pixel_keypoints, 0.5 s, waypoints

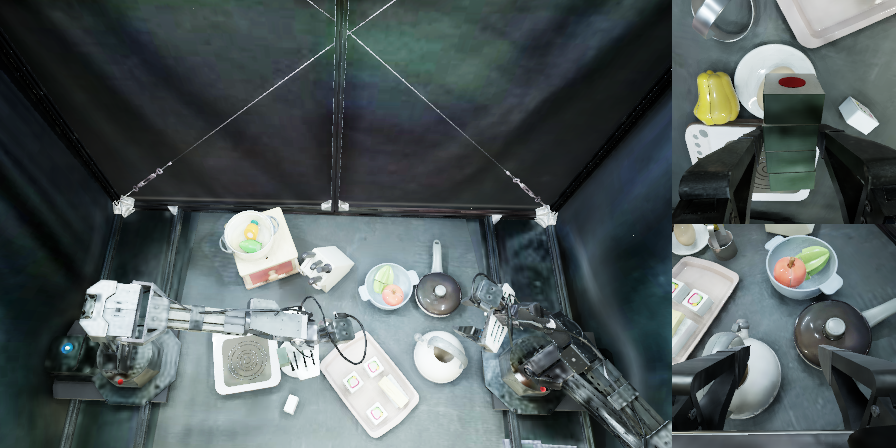R 288 211 1139, -67 6 74, 44 -77 46, 59. L -87 292 1125, -4 43 90, 27 87 -41, 37. Camera 1247, 2 -44 -90

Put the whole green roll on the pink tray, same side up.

R672642500 L513672514513694519507684505
